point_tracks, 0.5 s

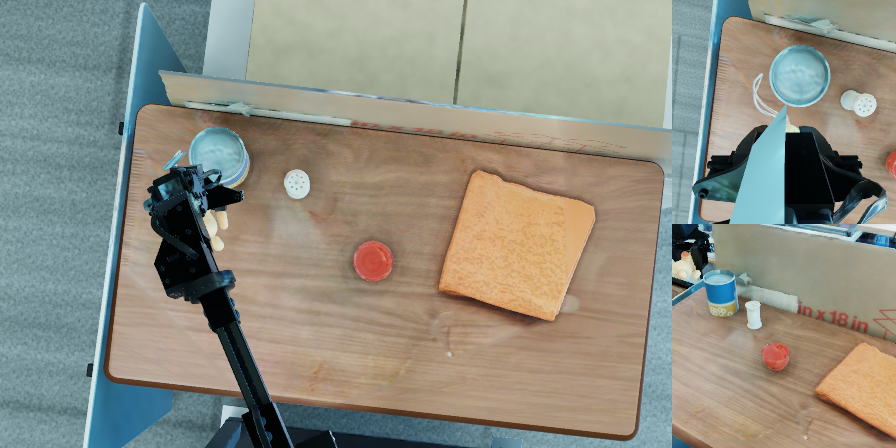R -146 -28 1112, 0 -11 99, 100 -9 -1, 25. Camera 1240, 1 -7 -100
0: (183.1, 208.4, 0.993)
1: (178.5, 200.0, 1.112)
2: (220.4, 196.1, 1.112)

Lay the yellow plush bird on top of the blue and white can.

0: (198.6, 154.1, 1.013)
1: (190.3, 153.7, 1.132)
2: (228.1, 145.6, 1.132)
